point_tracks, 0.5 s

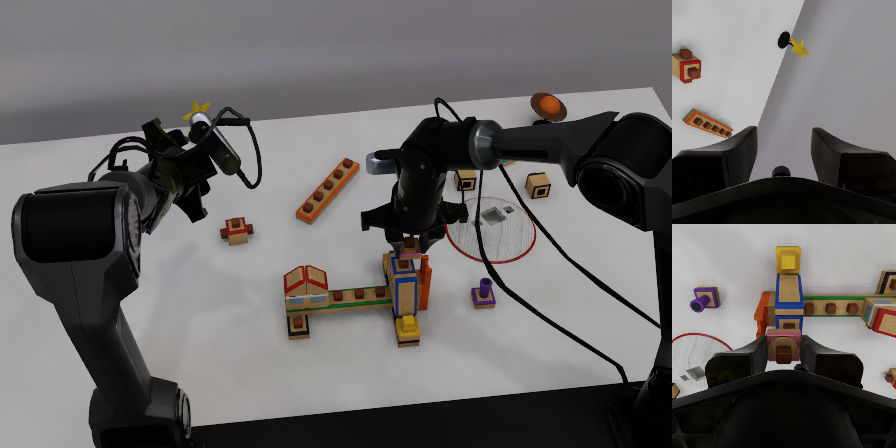R 105 28 1205, -2 56 83, -99 8 -8, 30. L -205 -91 1189, 10 -29 95, -43 -88 -22, 43. Camera 1047, 0 -68 -73
0: (418.0, 194.4, 1.105)
1: (427.1, 242.4, 1.207)
2: (392.2, 245.3, 1.203)
10: (164.7, 179.1, 1.075)
11: (179.2, 138.7, 1.182)
12: (200.2, 179.1, 1.196)

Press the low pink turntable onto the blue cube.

0: (413.7, 200.0, 1.112)
1: (412.5, 247.1, 1.213)
2: (398.7, 248.3, 1.212)
10: (164.8, 179.0, 1.075)
11: (179.1, 138.5, 1.182)
12: (200.3, 179.3, 1.196)
